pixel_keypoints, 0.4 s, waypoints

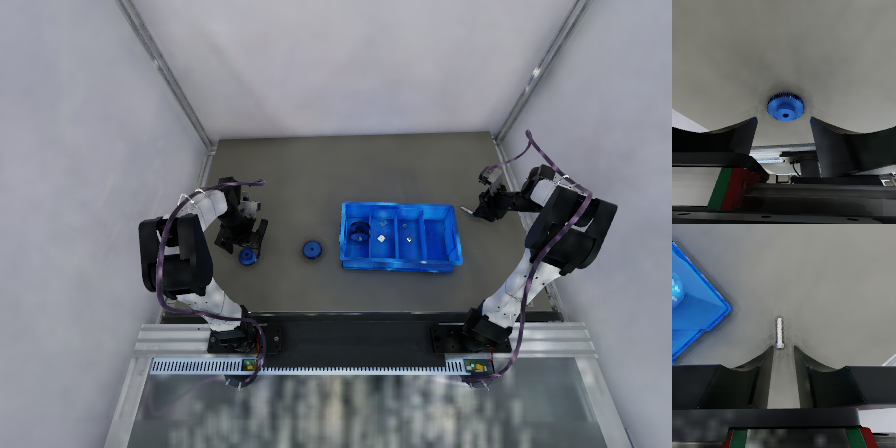R 471 -49 942, -48 -8 87, 69 -65 32, 31. L -288 83 903, 5 49 87, 98 13 -12, 83. Camera 855, -4 -48 -87

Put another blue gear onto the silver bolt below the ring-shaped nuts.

R676484512636489510644476511 L400517523429547520396539521
